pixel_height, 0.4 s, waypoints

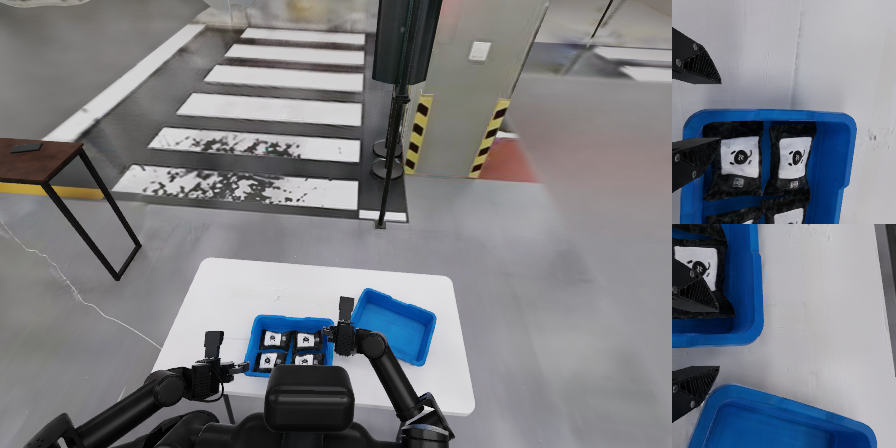R 23 1181 579, -13 85 51, 98 17 -4, 53. L -308 1180 450, 17 85 49, 98 -17 -3, 52. Camera 1293, 2 72 69, 100 -3 0

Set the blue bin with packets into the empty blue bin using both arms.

R334330080500501501489 L244362080500502501499
